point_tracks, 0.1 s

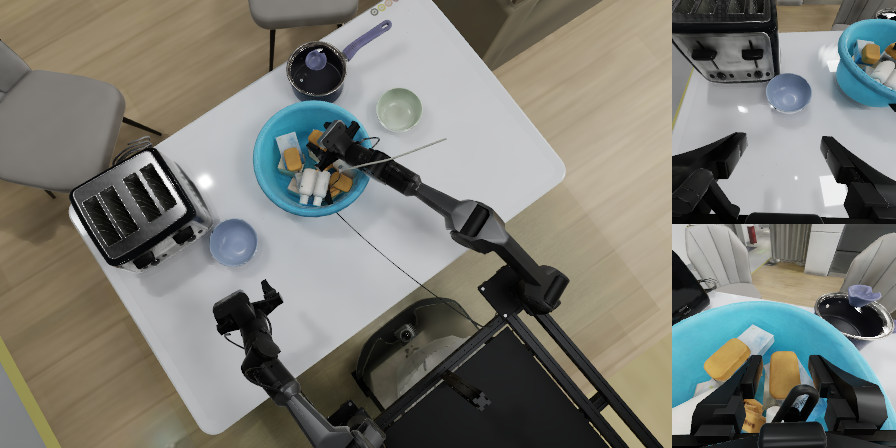R -41 -229 1192, -66 -42 62, 62 -77 14, 55. L -215 172 1077, -30 -45 84, 89 -45 7, 87. Camera 1258, 0 -16 -99
0: (351.2, 152.0, 1.117)
1: (311.5, 147.8, 1.187)
2: (329.2, 126.8, 1.197)
10: (253.3, 328.4, 0.976)
11: (266.1, 285.5, 1.081)
12: (225.7, 306.3, 1.073)

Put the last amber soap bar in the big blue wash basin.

0: (352.7, 152.3, 1.108)
1: (312.6, 148.1, 1.178)
2: (330.6, 126.8, 1.188)
10: (253.3, 328.5, 0.976)
11: (266.3, 285.4, 1.081)
12: (225.6, 306.3, 1.073)
